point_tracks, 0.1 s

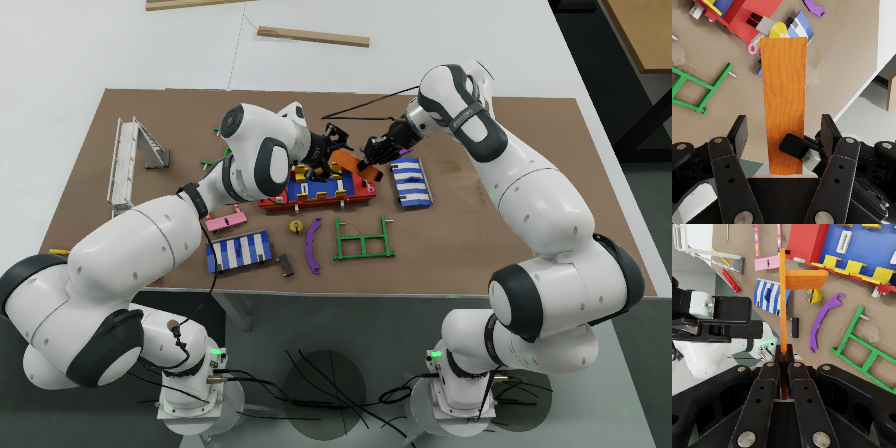R 68 -146 1017, -71 52 48, 60 9 79, 6. L 20 -159 1014, 62 10 78, 44 -87 -24, 65. Camera 1126, 2 -46 -89
0: (400.3, 136.6, 0.959)
1: (360.1, 165.1, 1.007)
2: (365.6, 167.2, 1.027)
10: (312.2, 149.4, 0.921)
11: (351.5, 145.6, 1.004)
12: (336.7, 176.1, 1.024)

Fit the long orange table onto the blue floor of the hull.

0: (398.4, 136.1, 0.962)
1: (358.9, 164.2, 1.013)
2: (363.4, 165.9, 1.028)
10: (312.3, 149.4, 0.921)
11: (351.5, 145.7, 1.004)
12: (336.6, 176.1, 1.024)
